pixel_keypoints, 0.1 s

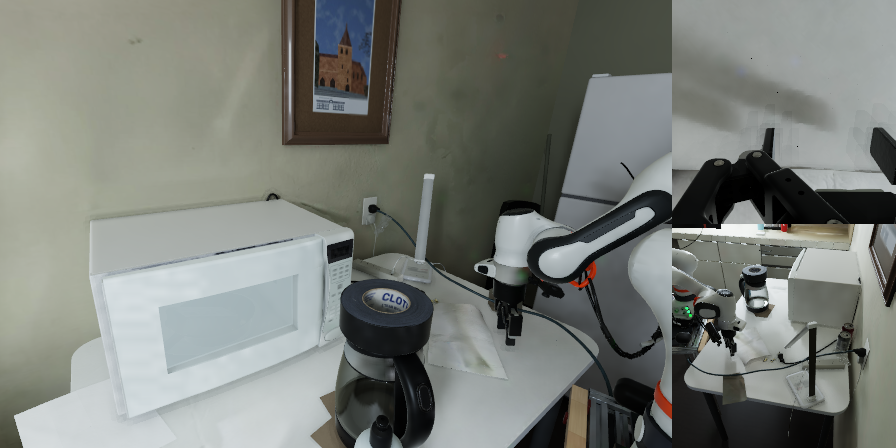R 459 301 881, 7 96 26, -19 26 -95, 72. Camera 551, 4 -95 -30

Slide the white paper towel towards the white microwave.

R663608513658654509665682520
